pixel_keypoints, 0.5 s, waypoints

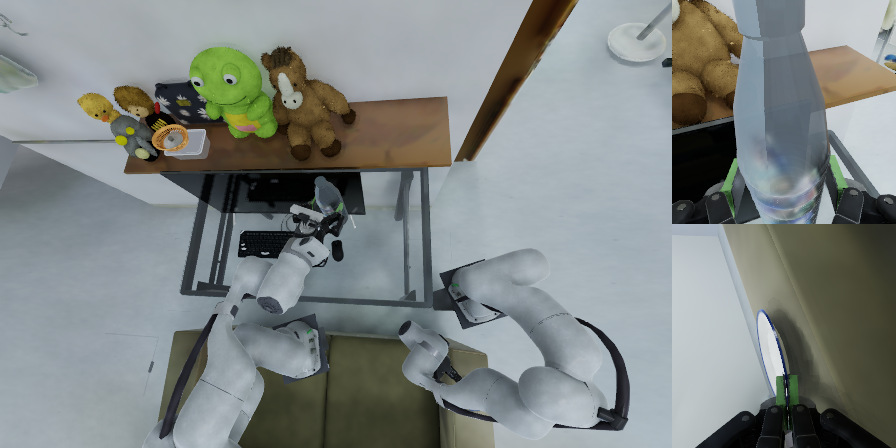R 495 625 1109, 69 70 18, -19 -6 98, 4. L -21 -65 834, 39 -75 53, 92 30 -24, 72. Camera 1332, -15 -29 -94

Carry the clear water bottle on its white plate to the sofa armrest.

R605707500625736506623733495 L476514500501471506485464494
